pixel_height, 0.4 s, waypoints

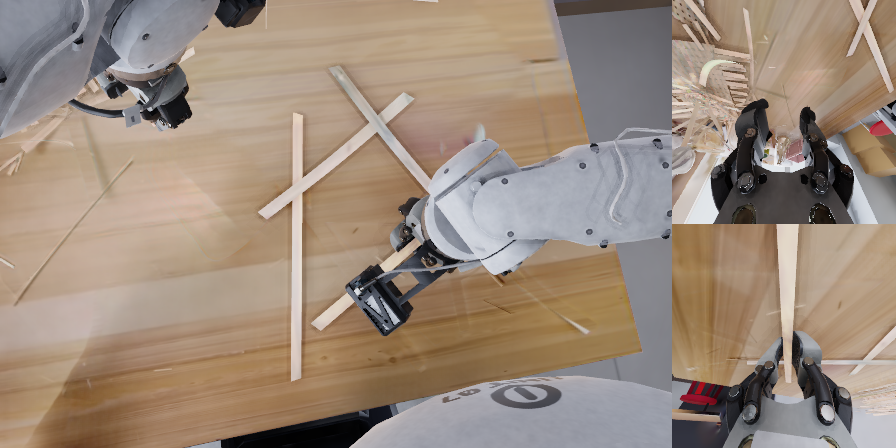R 249 839 130, 0 100 0, -65 0 76, 11. L -55 700 239, 0 100 0, 67 0 -75, 40. Camera 857, 18 97 17, 98 -18 0

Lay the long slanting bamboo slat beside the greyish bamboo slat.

R415242026500496500530 L151101157500500500501
